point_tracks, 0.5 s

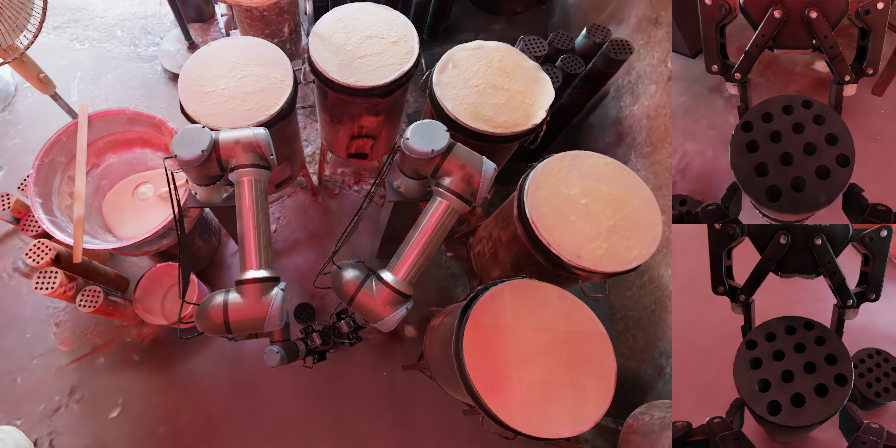R 13 444 1566, -50 53 68, -43 -84 33, 80. L -53 474 1555, 50 9 86, 43 84 -34, 81. Camera 1834, 0 -37 -93
0: (355.0, 322.8, 1.484)
1: (344.5, 344.8, 1.549)
2: (333.9, 321.8, 1.582)
10: (306.1, 346.7, 1.452)
11: (328.3, 353.1, 1.538)
12: (317.9, 329.5, 1.572)

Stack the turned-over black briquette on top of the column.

0: (354.3, 323.8, 1.486)
1: (342.7, 343.4, 1.554)
2: (334.1, 325.1, 1.580)
10: (306.0, 347.6, 1.454)
11: (327.2, 351.1, 1.544)
12: (318.9, 332.5, 1.571)
